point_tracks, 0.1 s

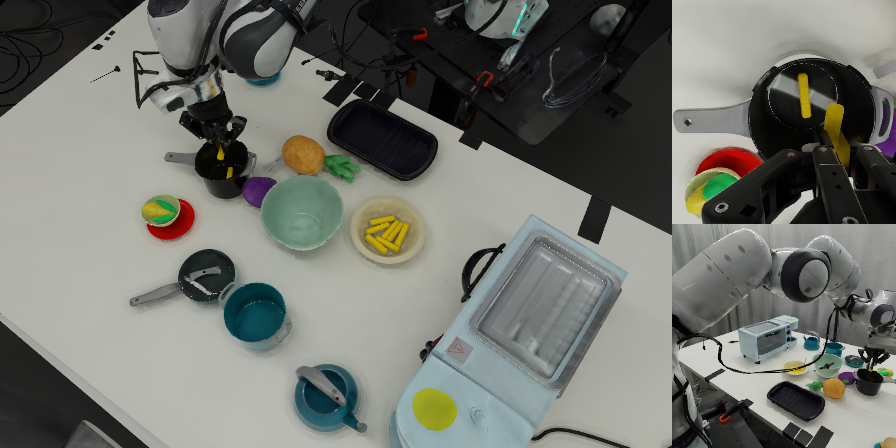R -235 -159 1044, 2 50 87, 98 14 -10, 12. Camera 981, 1 -46 -89
0: (207.3, 105.4, 0.940)
1: (213.9, 145.5, 1.046)
2: (228.8, 147.4, 1.042)

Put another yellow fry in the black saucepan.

0: (206.9, 132.5, 0.997)
1: (214.5, 166.1, 1.104)
2: (223.5, 167.7, 1.102)
